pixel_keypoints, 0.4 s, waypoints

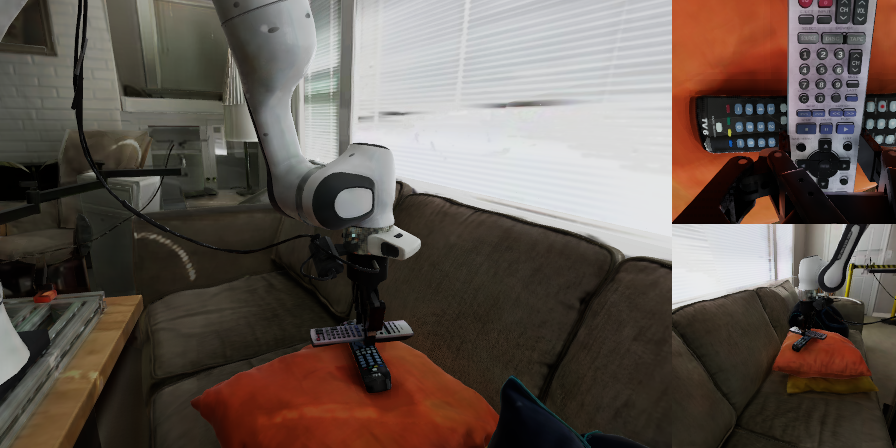R 55 205 675, -1 97 26, -19 -25 95, 50. Camera 622, 2 -96 -27

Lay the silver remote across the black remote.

R530572504530668529526655474
